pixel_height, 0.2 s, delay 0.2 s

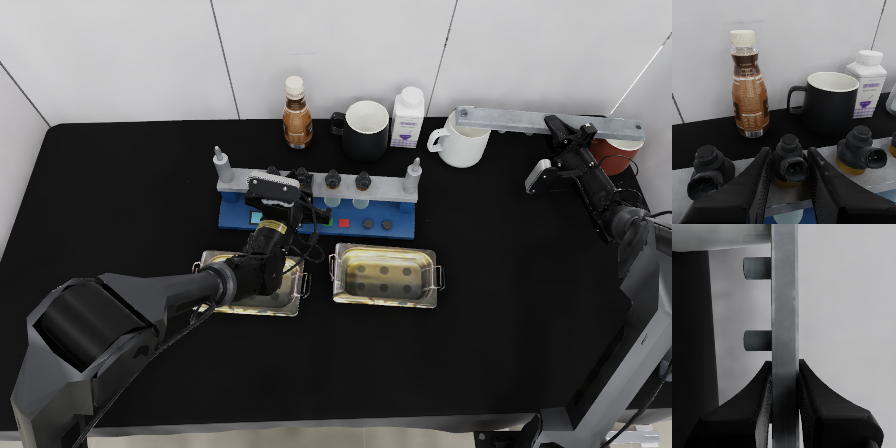R 414 657 585, -30 -1 96, 1 -100 0, 17. L -50 659 459, 26 25 93, 96 -1 -27, 27. Camera 755, 1 87 49, 100 -2 0

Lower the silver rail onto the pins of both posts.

R551124106502500500483 L301179098499500500513
